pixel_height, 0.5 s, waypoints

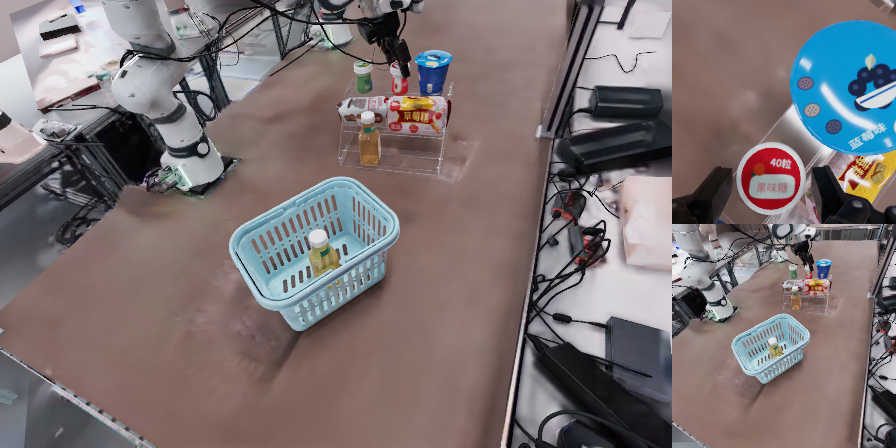R 118 518 1040, 27 96 12, 38 0 -92, 62. Camera 743, -10 74 66, 99 13 0

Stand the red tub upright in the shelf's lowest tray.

R400071222500500500453
